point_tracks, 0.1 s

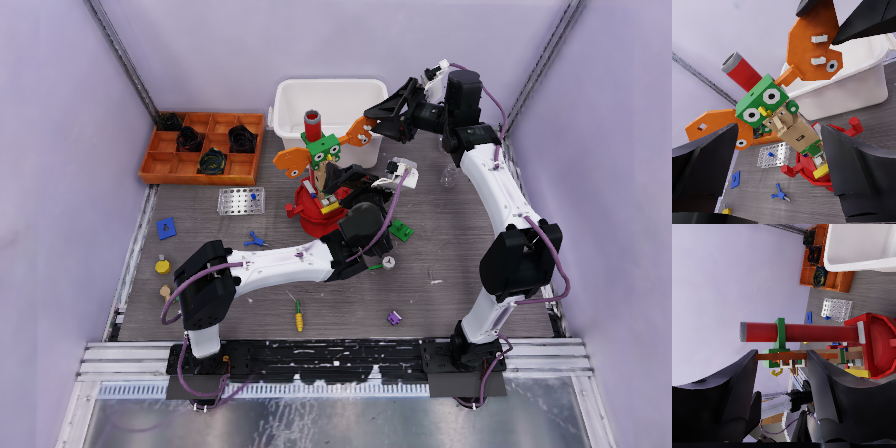R 84 -232 834, -83 -35 43, 32 34 88, 51. L 26 -110 792, -15 -89 43, 79 15 59, 86. Camera 968, 0 -49 -87
0: (424.8, 132.2, 0.782)
1: (370.2, 108.8, 0.803)
2: (377.6, 127.8, 0.865)
10: (358.6, 222.6, 0.741)
11: (367.2, 177.1, 0.823)
12: (328.0, 165.6, 0.761)

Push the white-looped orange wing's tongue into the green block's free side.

0: (422.5, 132.8, 0.775)
1: (368.7, 110.8, 0.803)
2: (374.8, 125.7, 0.852)
10: (358.5, 222.5, 0.741)
11: (367.2, 177.1, 0.823)
12: (327.8, 165.4, 0.761)
